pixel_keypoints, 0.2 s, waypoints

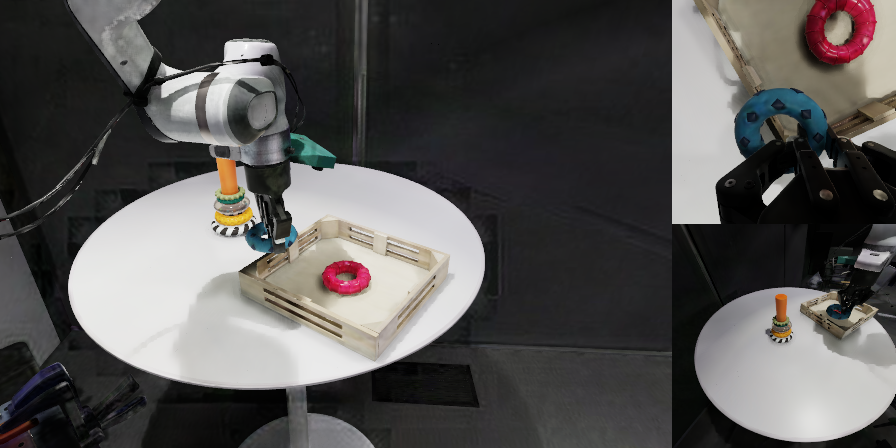R -108 36 811, 4 87 49, 43 43 -80, 23. Camera 531, 0 -87 -49

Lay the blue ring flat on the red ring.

R485443487484530476488537498
